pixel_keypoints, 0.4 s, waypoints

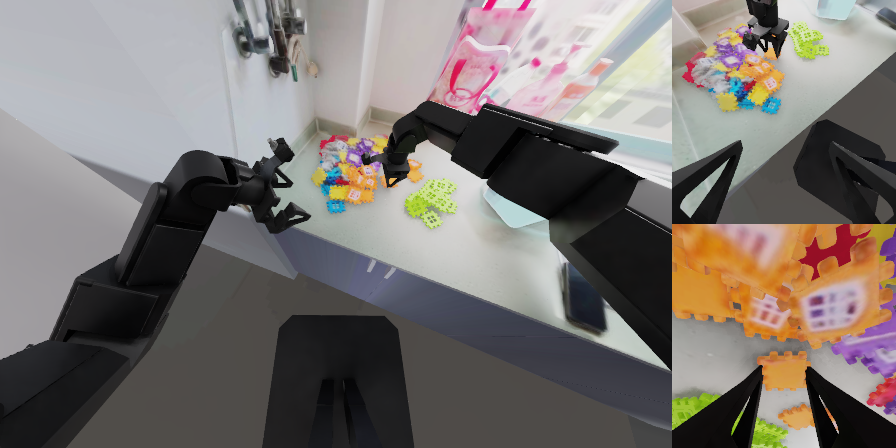R 180 -152 640, -1 49 87, -3 -87 49, 47. L -87 -53 409, 62 8 78, 47 76 -45, 99. Base. Camera 486, 1 -51 -86

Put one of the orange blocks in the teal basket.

R564391493555445493552427489 L405445501 B500500500
